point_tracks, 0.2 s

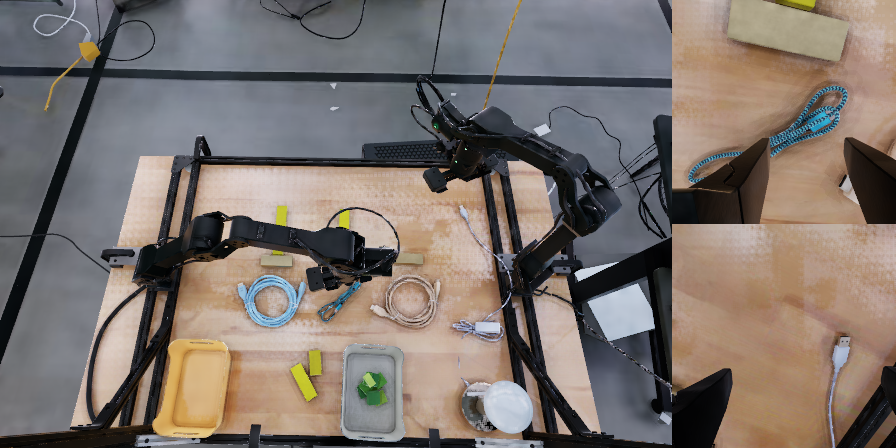R 299 -100 1041, 0 40 92, 90 -39 17, 80. L 31 135 998, 10 33 94, 97 -24 -2, 37. Camera 1043, 1 -41 -91
0: (466.7, 159.3, 0.931)
1: (436.1, 192.3, 1.032)
2: (469.3, 177.8, 1.049)
10: (344.7, 267.6, 0.885)
11: (359.9, 276.0, 0.997)
12: (337.4, 281.6, 0.999)

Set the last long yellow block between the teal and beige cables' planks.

0: (466.8, 159.2, 0.931)
1: (436.1, 192.2, 1.032)
2: (469.3, 177.7, 1.049)
10: (336.5, 295.7, 0.857)
11: (353.6, 303.8, 0.967)
12: (331.1, 311.9, 0.965)
